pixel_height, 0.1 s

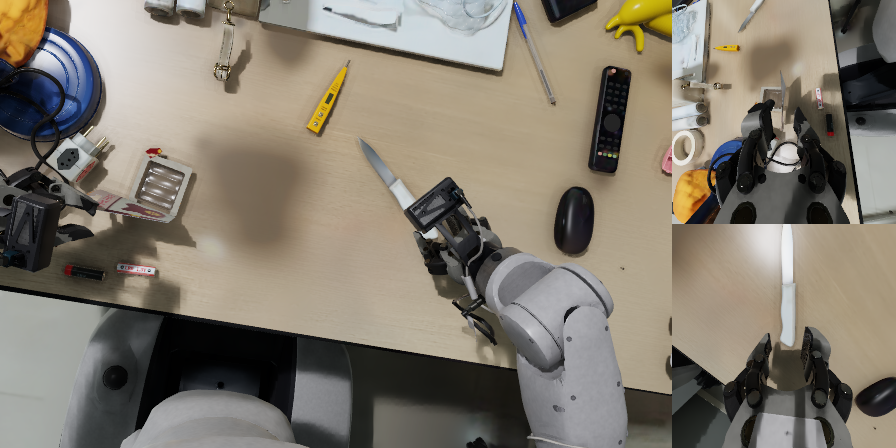R 275 809 -21, -28 89 37, 80 0 61, 44. L -173 733 -6, 80 60 -5, -22 22 -95, 25. Camera 857, 17 99 -2, 99 -17 0

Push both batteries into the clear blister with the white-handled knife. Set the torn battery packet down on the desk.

R427223034500500500499 L093216113500500500499
